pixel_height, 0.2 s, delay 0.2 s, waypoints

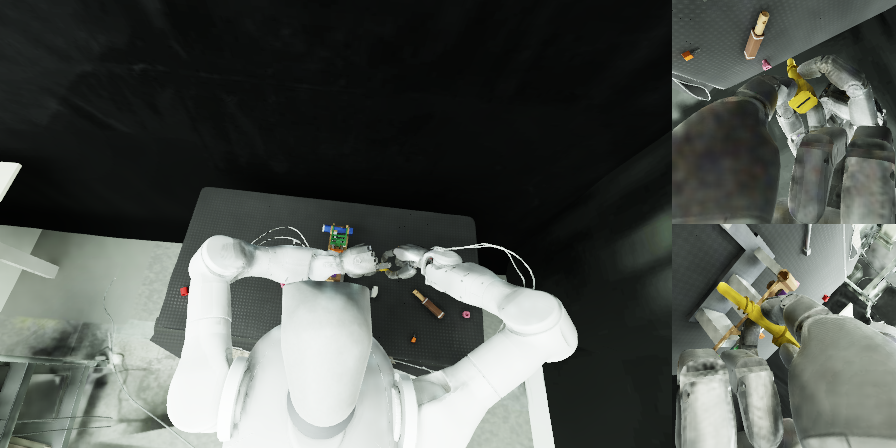R 190 1053 329, -54 80 -25, 12 -22 -97, 9, tips -38 -88 191, -36 -102 191, -21 -77 97, -3 -80 91, 17 -87 79. L 171 1031 330, 62 76 20, 70 -65 29, 16, tips -41 88 192, -40 111 192, -20 80 100, 0 82 92, 19 85 84. Camera 1242, 2 90 43, 100 -2 0

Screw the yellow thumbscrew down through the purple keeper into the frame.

R386270189500499500523t497506504i498495502m500500500 L381267211501500500484r500500500l500500500
